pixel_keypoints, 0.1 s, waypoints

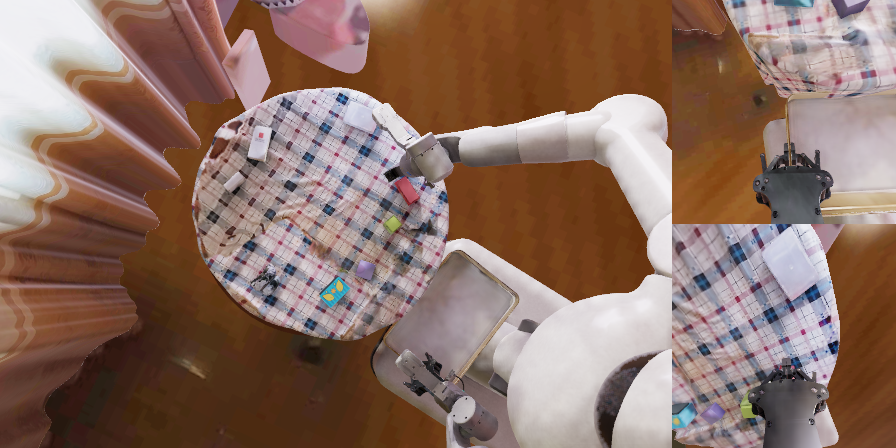R 141 -130 1403, -17 -2 99, 82 -56 13, 0. L 188 343 1416, -36 -18 92, 61 -79 8, 3. Camera 1423, -1 -11 -99

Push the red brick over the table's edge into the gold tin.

R573413506555424505562416505 L604747500580710500576718500
